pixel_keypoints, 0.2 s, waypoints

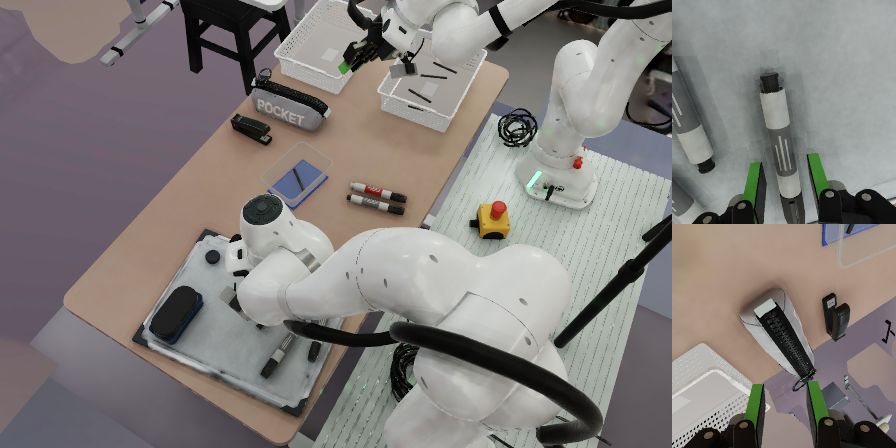R 33 -384 1355, -59 39 71, -65 29 -70, 36. L -123 158 1204, 0 53 85, -81 -50 31, 38. Camera 1151, 0 -53 -85

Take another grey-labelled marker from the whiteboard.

R545220500520265500506268500 L440576512436603510454621512
